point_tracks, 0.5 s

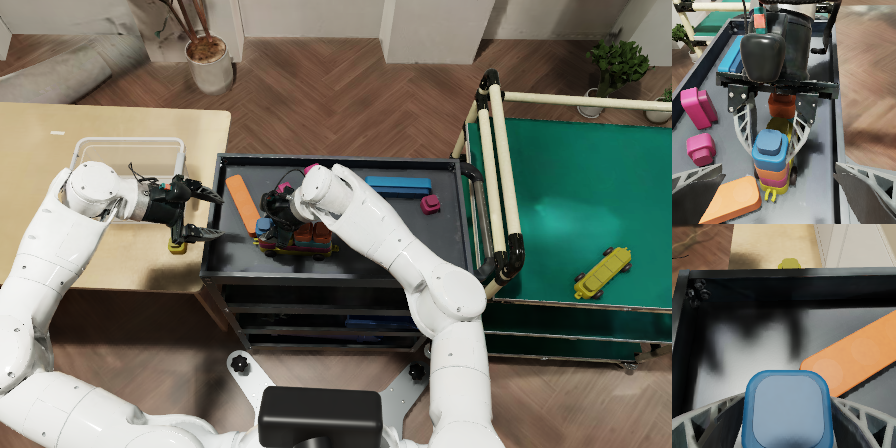R -165 11 1133, -63 30 71, 6 -90 44, 42. L -251 -15 1011, 76 18 63, 13 90 -41, 67. Camera 1199, 3 -45 -89
0: (295.2, 212.3, 1.048)
1: (264.7, 240.4, 1.120)
2: (268.0, 217.0, 1.147)
10: (161.5, 205.1, 0.936)
11: (218.0, 235.4, 0.993)
12: (217.0, 198.7, 1.029)

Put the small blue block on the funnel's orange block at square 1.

0: (295.2, 212.7, 1.049)
1: (264.2, 243.5, 1.118)
2: (268.5, 214.2, 1.152)
10: (161.4, 205.1, 0.936)
11: (217.9, 235.7, 0.993)
12: (216.9, 198.5, 1.029)
